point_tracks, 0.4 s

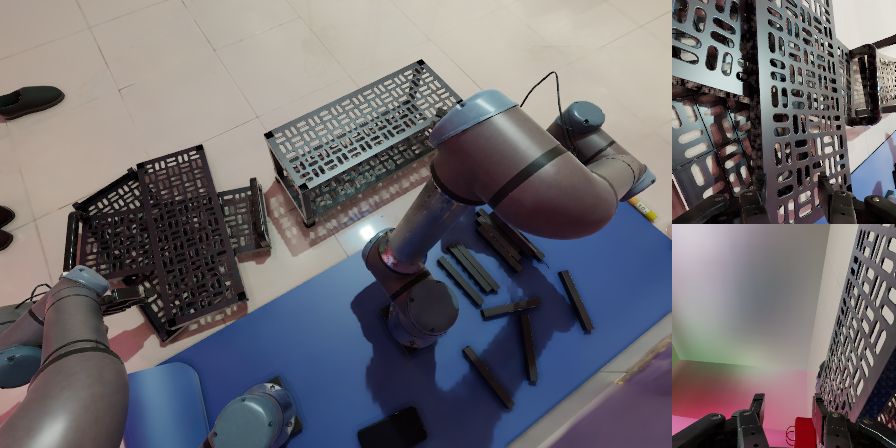R 253 -260 856, -92 -38 9, -5 33 94, 45. L -486 185 878, 63 -5 78, 68 -46 -58, 48. Camera 1003, 0 -40 -92
0: (483.2, 136.8, 0.845)
1: (441.5, 111.4, 0.825)
2: (433.0, 127.6, 0.887)
10: (90.9, 307.5, 0.785)
11: (151.2, 291.8, 0.858)
12: (141.6, 300.7, 0.898)

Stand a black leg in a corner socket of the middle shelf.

0: (483.3, 136.7, 0.846)
1: (441.5, 111.4, 0.825)
2: (433.1, 127.6, 0.887)
10: (71.2, 336.2, 0.772)
11: (132.4, 311.9, 0.836)
12: (127.9, 321.4, 0.880)
